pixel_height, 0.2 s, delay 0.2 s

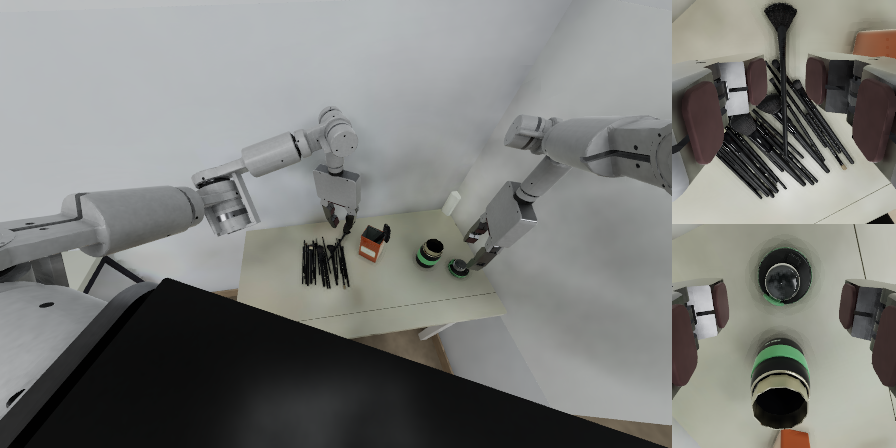R 488 702 396, 0 100 -1, -29 -1 -96, 101. L 17 727 538, 6 100 -1, 87 -6 -48, 42. Base. Head 18 53. Camera 833, -1 80 60, 100 1 0

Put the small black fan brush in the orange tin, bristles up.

R471253131500500500500 L341233047501494507502 B500500496 E500500
